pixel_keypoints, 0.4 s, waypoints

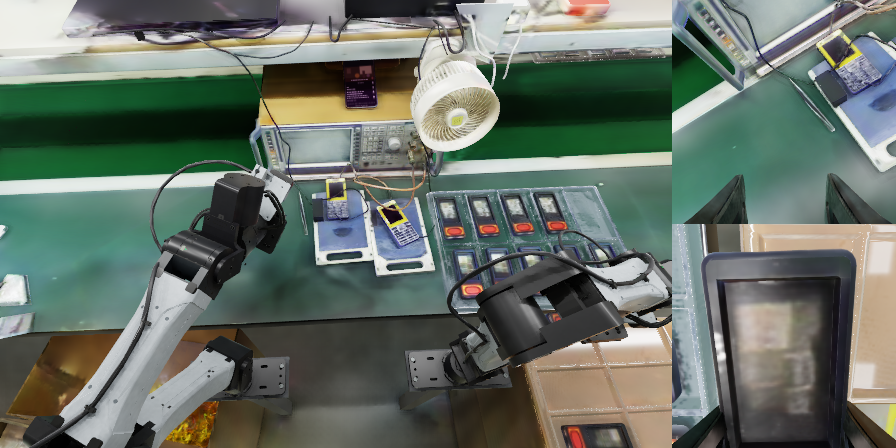R 491 202 754, 15 49 86, 6 86 -51, 54. L -132 -24 701, 11 -31 94, 89 45 5, 40. Camera 842, -2 -51 -86

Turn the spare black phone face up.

R714518523686535519705577526 L461551576494508543473476525
